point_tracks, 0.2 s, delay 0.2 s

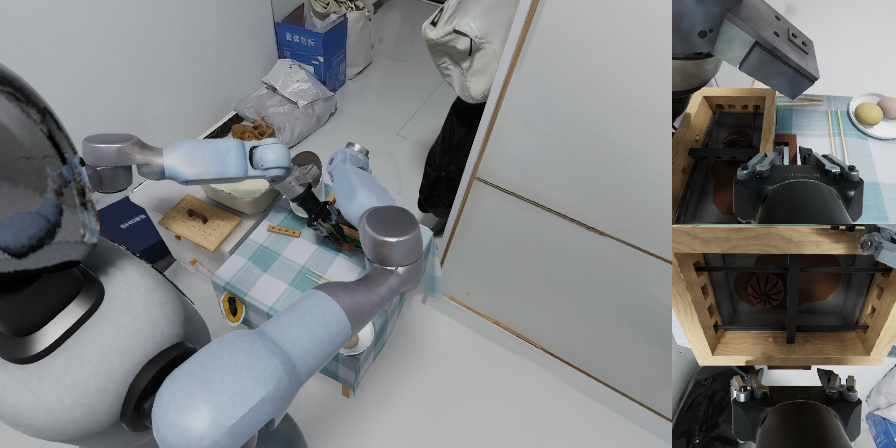R 105 -83 1245, 26 14 96, -89 -36 29, 75. L 17 47 1137, 59 70 39, -46 69 -55, 22. Camera 1001, 0 -62 -78
0: (363.1, 187.3, 1.130)
1: (385.3, 201.8, 1.231)
2: (356.6, 191.1, 1.259)
10: (315.5, 209.7, 1.090)
11: (338.7, 246.5, 1.125)
12: (345.6, 235.6, 1.148)

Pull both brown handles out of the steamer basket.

0: (363.2, 190.4, 1.137)
1: (385.5, 204.6, 1.238)
2: (356.6, 193.8, 1.266)
10: (315.3, 212.7, 1.097)
11: (338.2, 249.3, 1.132)
12: (345.1, 238.5, 1.155)
